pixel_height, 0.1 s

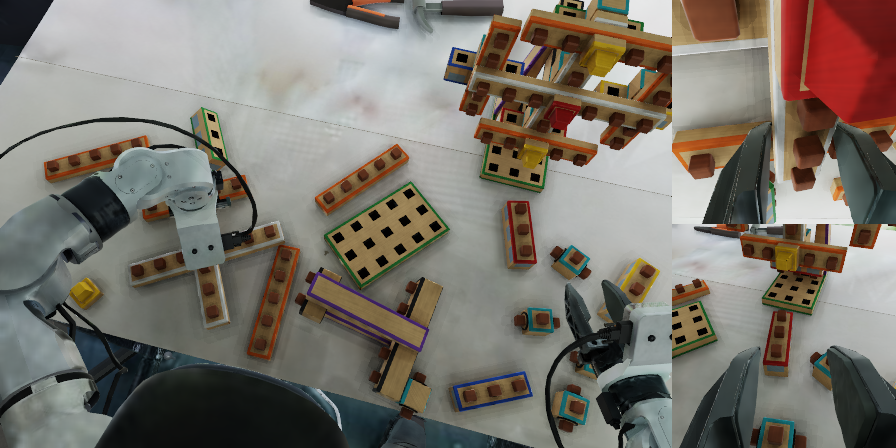R 287 545 142, -7 32 95, 100 1 7, 39. L -201 650 287, -21 96 17, -95 -17 -26, 33. Camera 687, 0 92 38, 100 0 0

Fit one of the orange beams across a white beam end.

R590291142500500500500 L196213035504499486489
